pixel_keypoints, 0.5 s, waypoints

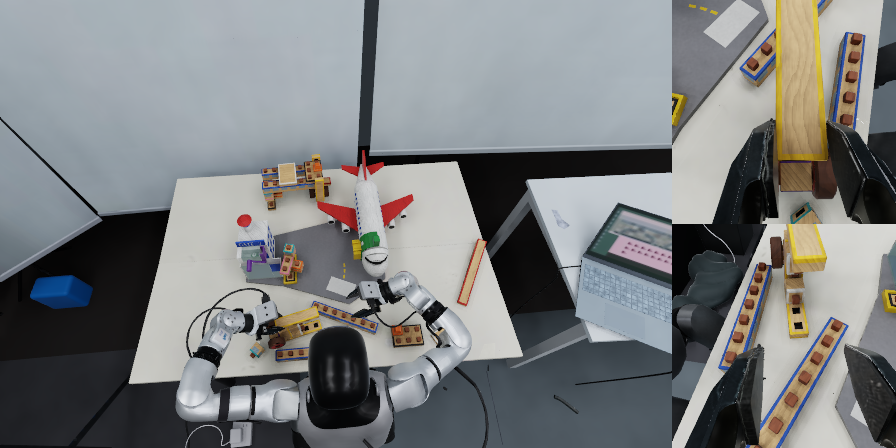R 47 240 1025, -83 45 33, -24 -83 51, 50. L -160 282 1006, 69 18 70, 30 81 -51, 31. Camera 1153, -2 -52 -85

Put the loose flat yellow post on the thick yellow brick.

R552599500519642498513604502 L408648506447657508444638502
